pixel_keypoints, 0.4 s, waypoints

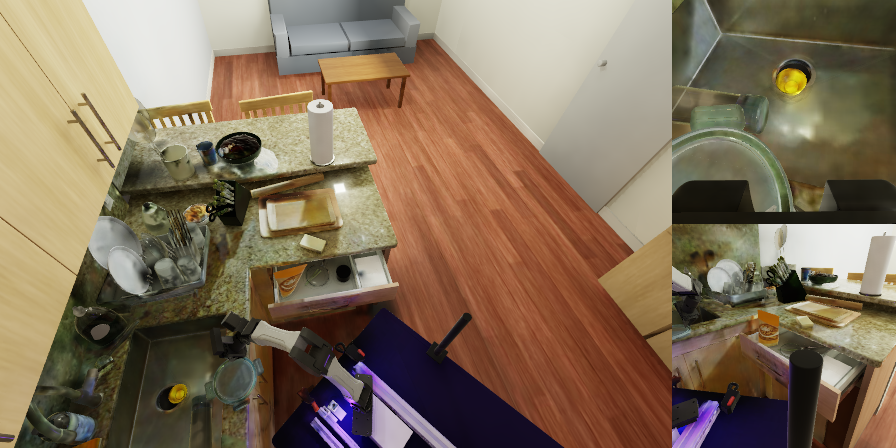R -398 516 1198, -65 69 31, -40 -66 64, 13. Camera 1426, 0 -62 -78

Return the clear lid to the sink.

R413669483394699485393692477
